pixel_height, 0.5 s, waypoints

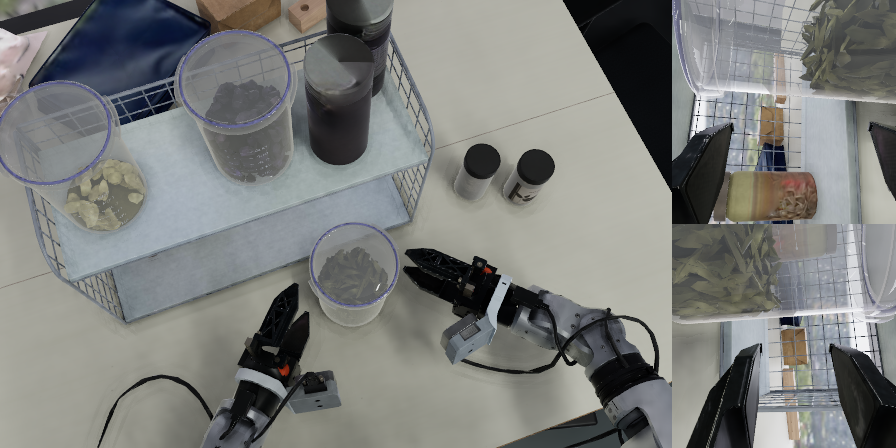R 92 760 226, -88 12 45, -4 -98 19, 37. L -44 762 174, 37 14 92, 11 97 -19, 74. Camera 846, 0 94 34, 100 0 0

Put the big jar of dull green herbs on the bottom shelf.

R413264086500500500499 L296306087503501503501
